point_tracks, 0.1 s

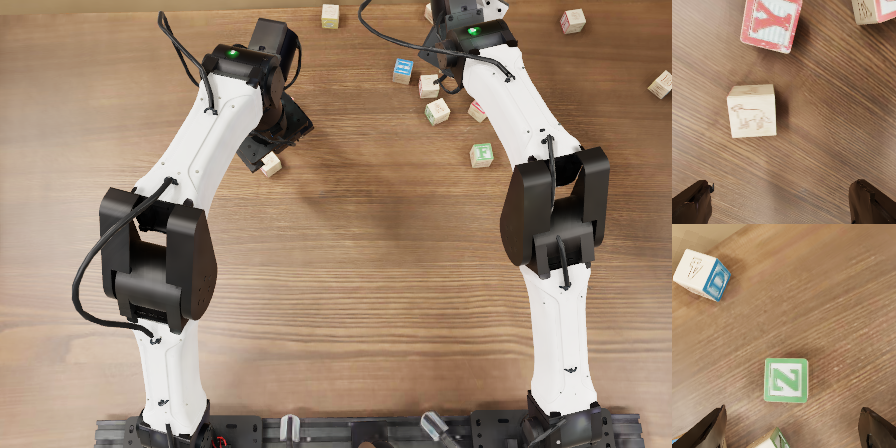R 204 -283 948, 19 -26 95, 86 51 -4, 64. L -94 -121 891, 5 20 98, 79 -61 9, 63. Camera 898, -2 -31 -95
0: (458.6, 53.0, 0.834)
1: (436.1, 42.4, 0.949)
2: (479.7, 67.3, 0.946)
10: (263.4, 117.5, 0.774)
11: (297.5, 131.1, 0.895)
12: (255.2, 162.6, 0.888)

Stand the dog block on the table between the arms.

0: (458.6, 52.9, 0.834)
1: (436.2, 42.5, 0.949)
2: (479.8, 67.3, 0.946)
10: (256.0, 116.3, 0.783)
11: (290.8, 132.3, 0.904)
12: (248.4, 163.8, 0.895)
